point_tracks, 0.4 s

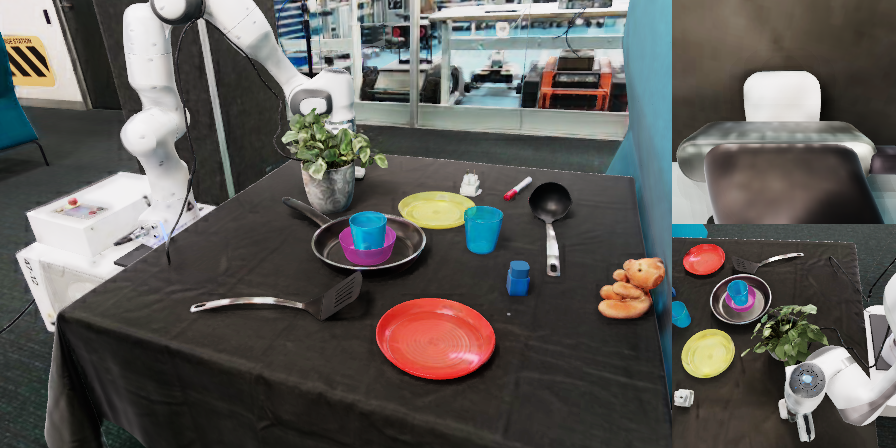R 21 -161 1412, 8 89 46, -23 46 -86, 43. Camera 533, -7 -89 -46
0: (340.2, 128.9, 1.357)
1: (345.4, 165.1, 1.439)
2: (340.8, 172.9, 1.385)

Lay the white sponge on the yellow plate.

0: (342.9, 130.3, 1.359)
1: (347.1, 167.2, 1.435)
2: (343.8, 173.3, 1.394)
